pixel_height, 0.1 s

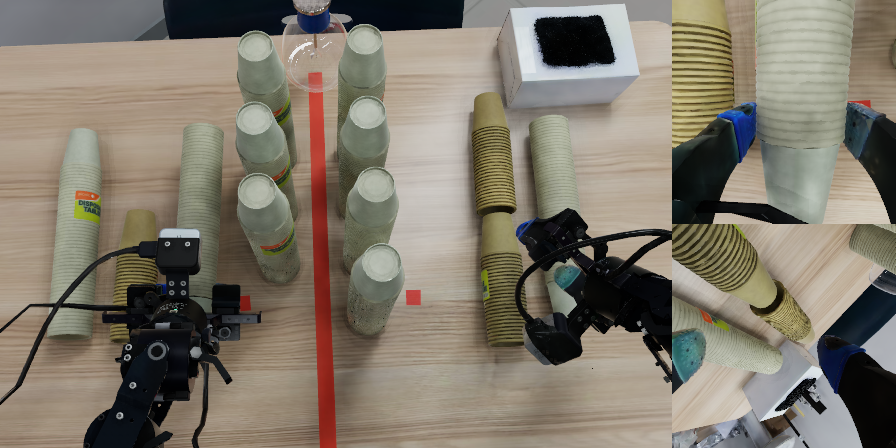R 230 700 193, -34 77 53, -66 -60 45, 71. L -169 763 160, -7 86 50, 100 8 1, 51. Camera 818, 0 95 31, 100 0 0

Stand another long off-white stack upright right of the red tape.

R562242103503476474499 L193292055501500500489
